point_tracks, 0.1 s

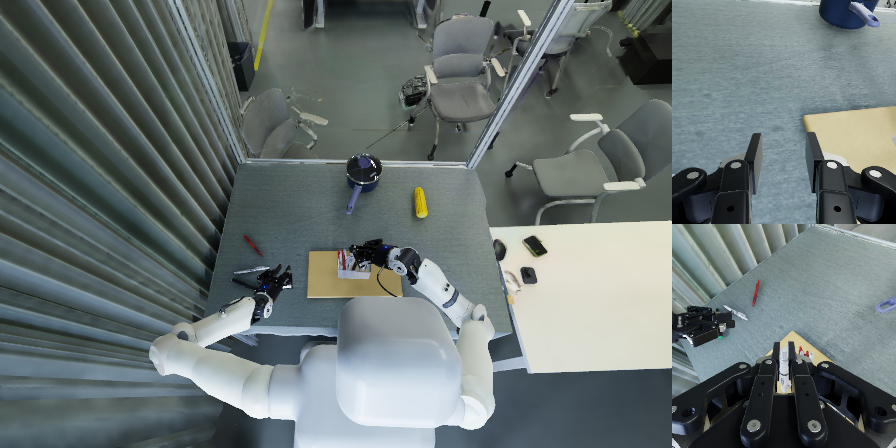R 59 85 1063, -68 -11 72, 65 -53 54, 11. L -195 167 1189, 27 -50 82, 96 13 -24, 34. Camera 1259, -2 -47 -88
0: (381.9, 255.6, 0.976)
1: (350.8, 251.8, 1.054)
2: (356.5, 246.6, 1.071)
10: (269.8, 289.9, 1.091)
11: (290.6, 269.5, 1.183)
12: (277.5, 267.1, 1.196)

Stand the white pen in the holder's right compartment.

0: (389.2, 252.5, 0.973)
1: (359.4, 247.4, 1.057)
2: (363.1, 243.8, 1.067)
10: (267.8, 284.3, 1.106)
11: (285.9, 264.5, 1.204)
12: (272.4, 264.0, 1.215)
